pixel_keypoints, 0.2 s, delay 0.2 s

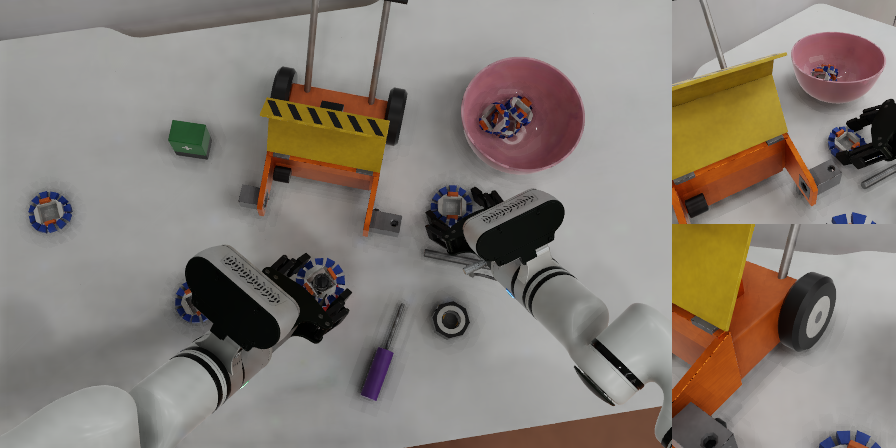R 151 -17 994, -33 -42 84, 89 -45 12, 58. L -19 63 850, 47 -33 82, 75 64 -17, 52. Camera 975, 0 -25 -97

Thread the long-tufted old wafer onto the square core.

R665542501606483504628468498 L424664525494604526473577518
